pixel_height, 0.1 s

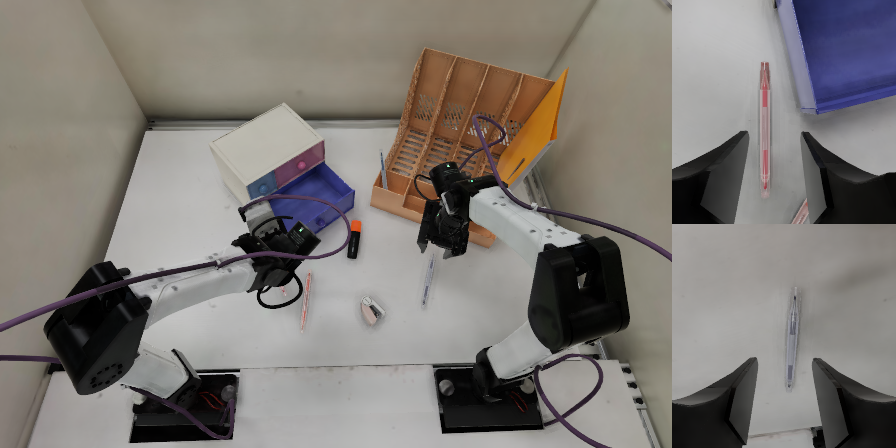R 235 781 403, 4 97 22, 96 3 -27, 45. L -140 773 389, -29 65 70, 89 -8 44, 45. Camera 856, 1 86 52, 100 -1 0

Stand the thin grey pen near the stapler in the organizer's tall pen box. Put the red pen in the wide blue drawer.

R436255068493503499501 L269256073497500509501
